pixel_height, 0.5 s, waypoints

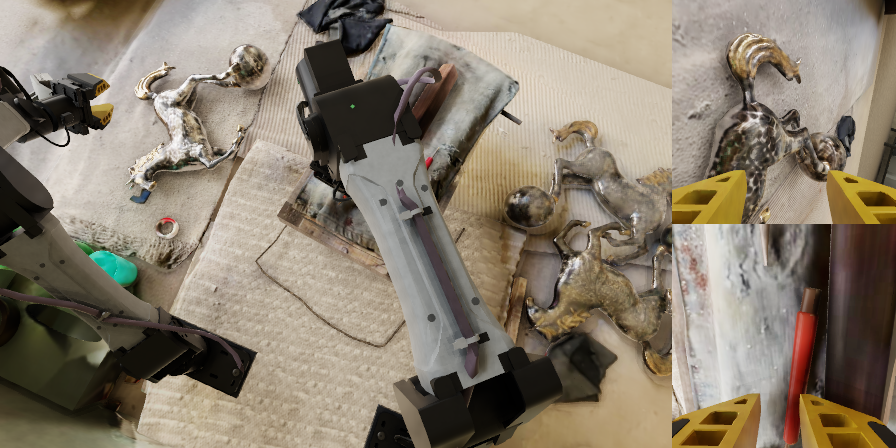R 23 506 206, 5 98 19, 85 6 -52, 19. L -487 656 453, 32 60 73, 25 -80 54, 40. Camera 782, 0 97 26, 100 0 0

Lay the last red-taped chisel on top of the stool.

R383176347504499502499 L105097126500500500501
